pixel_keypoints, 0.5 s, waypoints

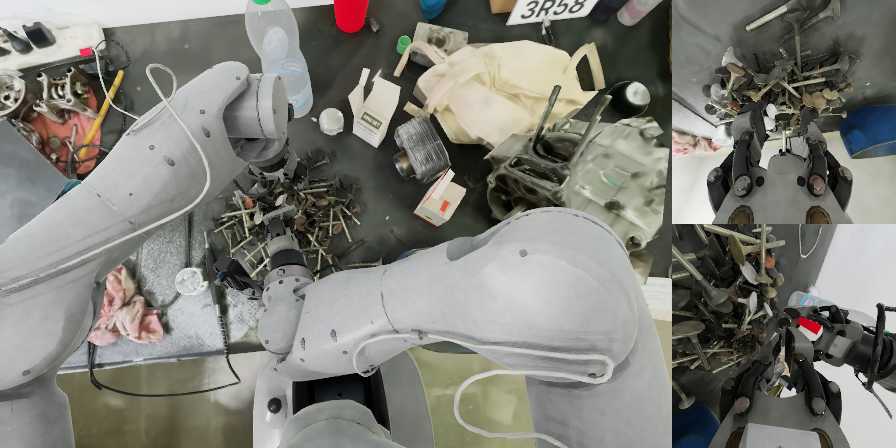R -100 -20 633, -19 -70 69, -26 -64 -72, 5. L -95 -75 672, 9 30 95, 99 3 -10, 44. Camera 755, -1 -17 -99

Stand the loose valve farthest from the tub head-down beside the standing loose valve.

R460587429453520455450509463 L432384460462431470435423471
